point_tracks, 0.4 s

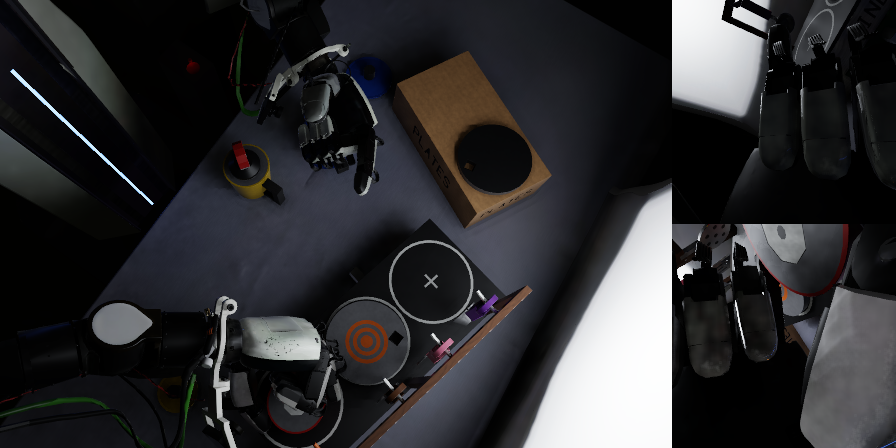R -46 229 684, 8 50 86, -93 35 -11, 70, tips 42 118 71, 45 22 78, 22 74 7, 36 73 -8, 46 74 -26. L -1 -86 673, 43 39 -81, 46 68 58, 91, tips 43 -127 68, 42 -7 73, 24 -71 8, 36 -69 -6, 50 -67 -21. Camera 833, 0 -28 -96
0: (282.7, 384.3, 0.580)
1: (332.6, 394.6, 0.689)
2: (264.5, 422.4, 0.679)
3: (0.042, 0.118, 0.071)
4: (0.045, 0.022, 0.078)
5: (0.022, 0.074, 0.007)
6: (0.036, 0.073, -0.008)
7: (0.046, 0.074, -0.026)
10: (298.3, 128.4, 0.771)
11: (355.5, 185.8, 0.705)
12: (313.7, 117.6, 0.642)
13: (0.043, -0.127, 0.068)
14: (0.042, -0.007, 0.073)
15: (0.024, -0.071, 0.008)
16: (0.036, -0.069, -0.006)
17: (0.050, -0.067, -0.021)

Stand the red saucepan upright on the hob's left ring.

0: (278.8, 384.3, 0.557)
1: (315.6, 401.8, 0.662)
2: (279.4, 416.5, 0.658)
3: (0.042, 0.118, 0.072)
10: (298.0, 128.5, 0.771)
11: (355.9, 187.2, 0.707)
12: (312.6, 116.3, 0.640)
13: (0.043, -0.126, 0.068)
14: (0.042, -0.008, 0.073)
